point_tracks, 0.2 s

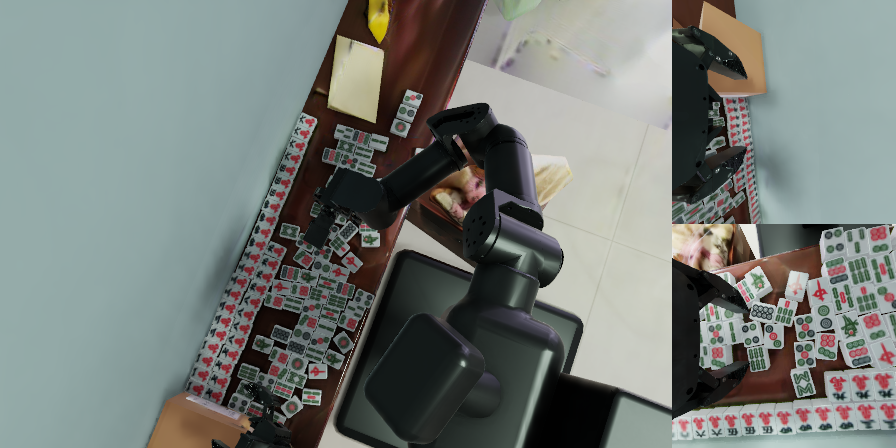R 8 -34 1491, 0 16 99, -87 -49 8, 61. L -226 371 1178, -72 -31 62, 49 -86 13, 82. Camera 1489, 0 -15 -99
0: (339.3, 201.6, 1.373)
1: (352.9, 218.4, 1.488)
2: (325.3, 203.1, 1.495)
10: (262.2, 439.8, 1.103)
11: (237.2, 384.9, 1.184)
12: (211.3, 430.7, 1.171)

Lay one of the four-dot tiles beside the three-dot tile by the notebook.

0: (339.7, 203.2, 1.370)
1: (352.8, 217.8, 1.487)
2: (326.1, 206.6, 1.491)
